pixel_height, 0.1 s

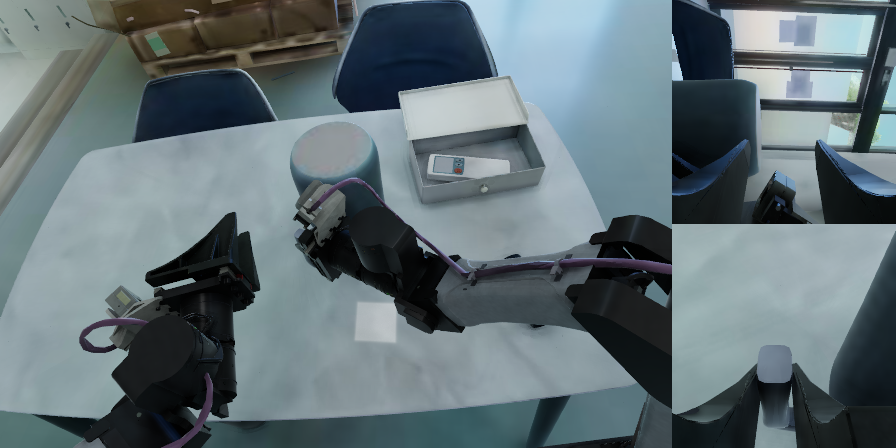R -131 553 343, -80 17 58, 58 -4 81, 19. L -191 417 278, -19 0 98, -4 -100 -1, 42. Camera 702, -12 82 55, 99 14 0

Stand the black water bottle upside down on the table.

R307246139504501503481 L233233286500500500499
